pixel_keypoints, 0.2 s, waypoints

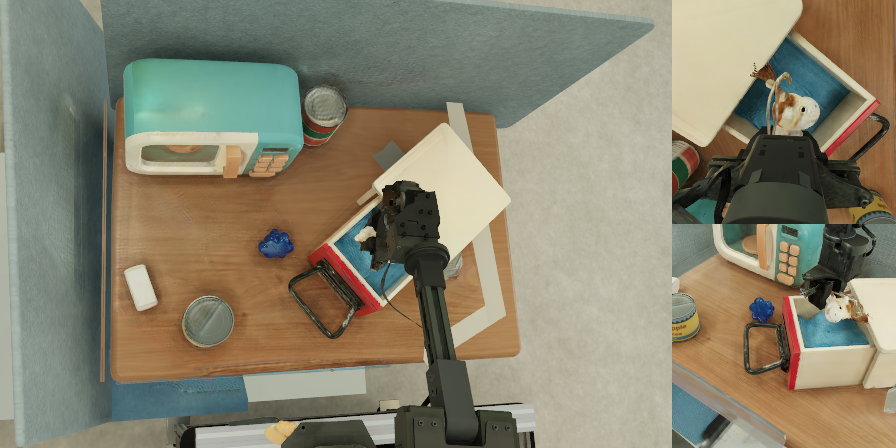R 48 17 888, -25 19 95, -17 95 -24, 19. Camera 932, 27 -21 -94

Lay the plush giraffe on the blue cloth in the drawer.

R574499518543512514538547514
